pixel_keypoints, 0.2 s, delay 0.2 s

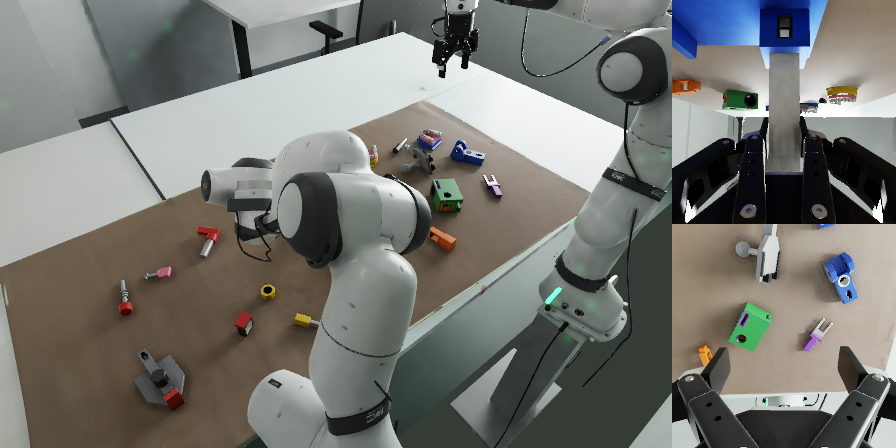R 332 -426 1168, 8 75 65, 82 -42 38, 87. L -44 -88 1142, 70 -2 71, -59 -57 57, 29. Camera 868, 0 -71 -70

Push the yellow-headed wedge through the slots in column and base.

L451450500478445503490462497
